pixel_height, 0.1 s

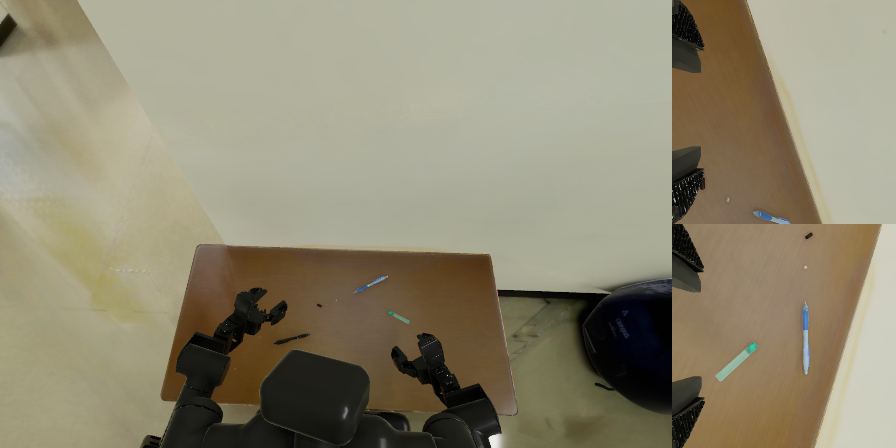R 205 1217 262, -30 67 68, 91 -2 42, 71. L -218 1193 401, 43 57 70, 86 -1 -52, 63. Camera 1328, -1 87 49, 100 1 0

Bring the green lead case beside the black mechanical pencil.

R409334102496483496493 L277305125500518501487
